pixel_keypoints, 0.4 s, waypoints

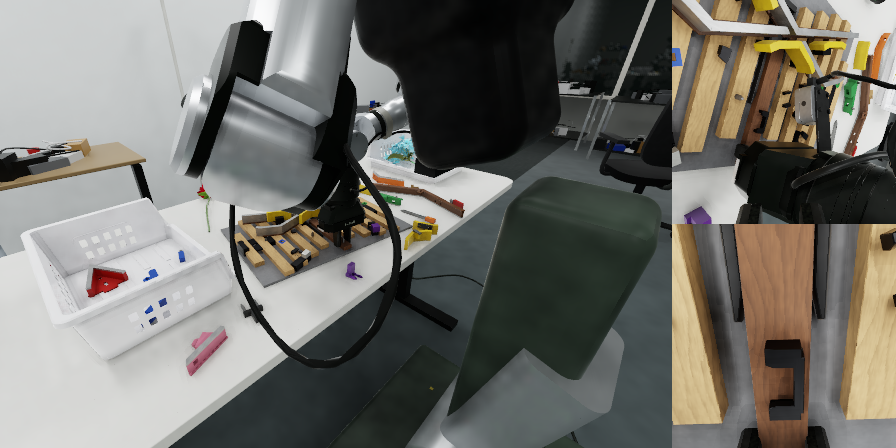R 18 43 802, 3 89 45, 82 -28 50, 24. L -88 -70 691, 39 34 86, 36 -91 19, 21. Camera 447, 0 -88 -48

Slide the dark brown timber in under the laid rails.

R503457512499524516509519508 L429413500465439501456468499
